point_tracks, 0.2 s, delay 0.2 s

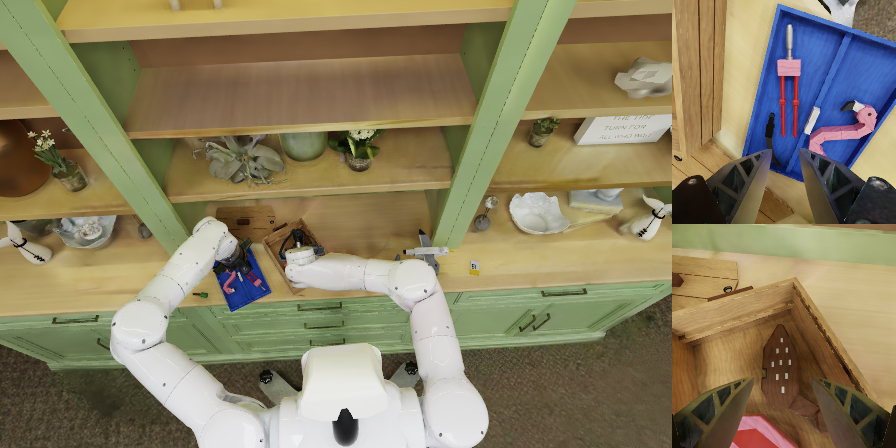R -117 92 1367, -9 -10 99, 98 -16 7, 51. L -321 130 1326, 1 32 95, -69 69 -23, 23. Camera 1265, -2 -54 -84
0: (301.9, 257.4, 1.248)
1: (291.5, 252.6, 1.364)
2: (312.0, 249.1, 1.369)
10: (230.0, 254.0, 1.212)
11: (234.6, 267.6, 1.321)
12: (244.2, 258.4, 1.331)

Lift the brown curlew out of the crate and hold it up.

0: (301.5, 256.9, 1.266)
1: (291.3, 252.3, 1.383)
2: (311.6, 248.8, 1.387)
10: (229.9, 254.1, 1.213)
11: (234.3, 267.8, 1.321)
12: (244.2, 258.4, 1.331)
